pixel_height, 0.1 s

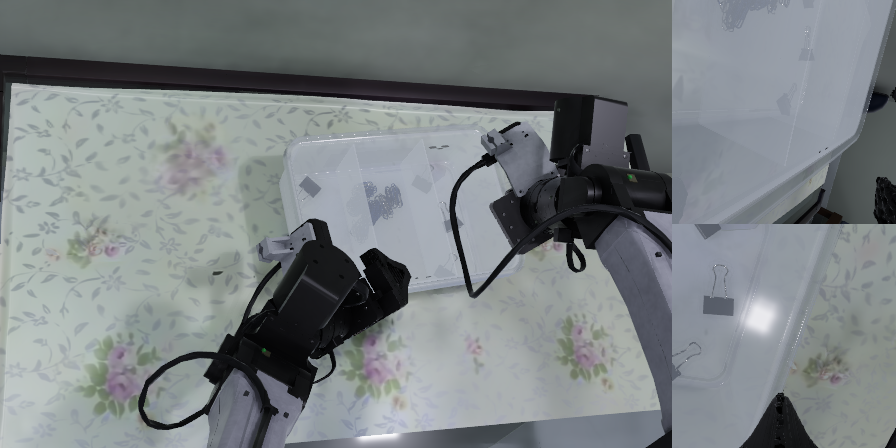R 455 744 312, 21 93 30, 81 -34 49, 0. L 277 778 207, 73 54 43, 45 -84 30, 94. Camera 872, 27 90 33, 96 -29 0

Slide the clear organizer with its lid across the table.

R520227126486503507500 L372292095499494501500
